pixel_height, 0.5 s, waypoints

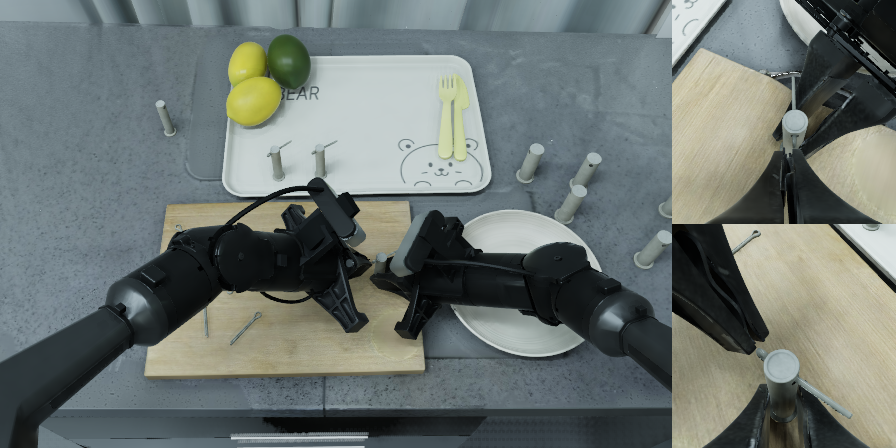R 55 668 325, -72 61 33, 41 -1 91, 13. L 23 629 317, 60 73 33, 47 0 -88, 0. Camera 705, 0 86 51, 100 1 0

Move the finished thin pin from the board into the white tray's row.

R383277035499499499487 L360265076500500501500
